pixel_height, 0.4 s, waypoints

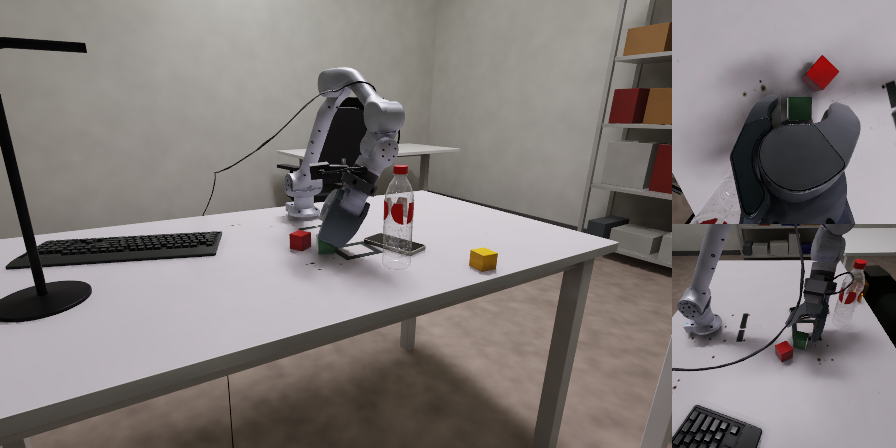R -15 285 870, -48 87 -9, -18 1 98, 73. Camera 334, 0 28 96, 100 0 0

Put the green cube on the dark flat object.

R327241033501500501499
